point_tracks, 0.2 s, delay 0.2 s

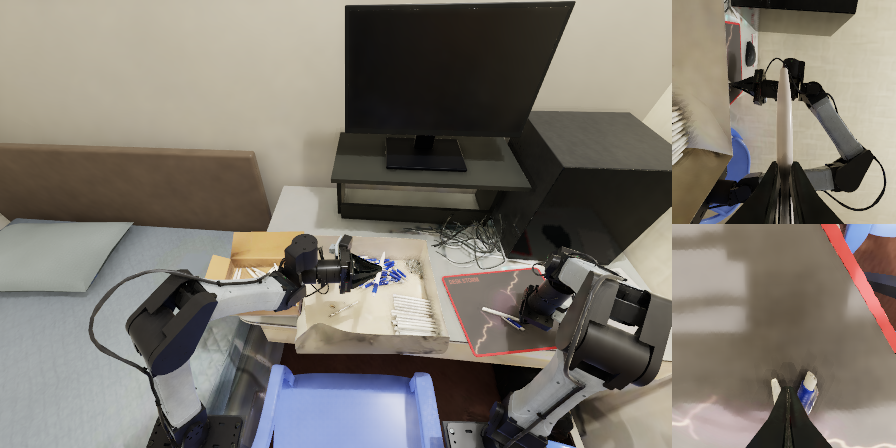R 515 262 790, 4 67 74, -54 64 -55, 0. L 96 112 701, 100 -1 7, 4 -75 -66, 9. Camera 791, -3 -70 -72
0: (546.7, 298.7, 0.701)
1: (525.5, 317.1, 0.795)
2: (524.2, 323.1, 0.784)
10: (326.2, 271.5, 0.693)
11: (376.6, 266.4, 0.692)
12: (375.0, 274.2, 0.711)

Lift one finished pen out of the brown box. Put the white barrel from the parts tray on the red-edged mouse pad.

0: (544.0, 300.4, 0.717)
1: (523.6, 320.5, 0.806)
2: (522.4, 326.3, 0.795)
10: (326.2, 271.4, 0.692)
11: (376.5, 267.1, 0.693)
12: (375.2, 273.5, 0.709)
